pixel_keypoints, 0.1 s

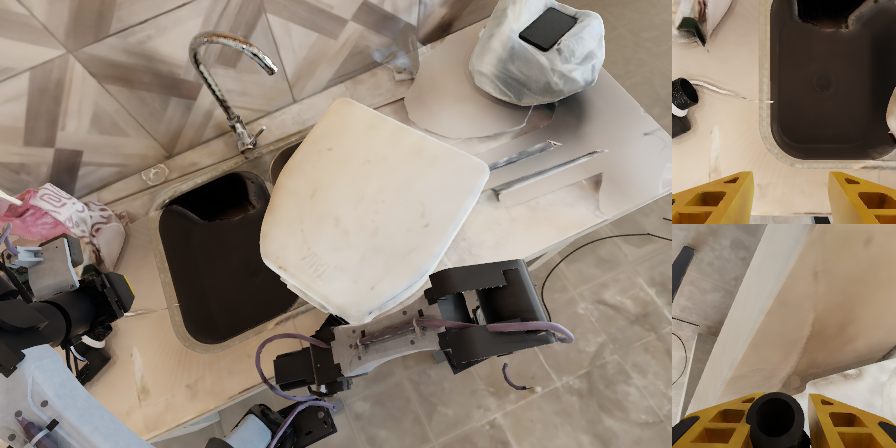R 19 219 786, 8 2 100, -82 -57 8, 20. L -341 108 577, -7 -6 100, 90 -43 4, 36. Camera 845, -13 -37 -92

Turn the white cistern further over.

R484667523499649519491638518 L219645500290595500253621500
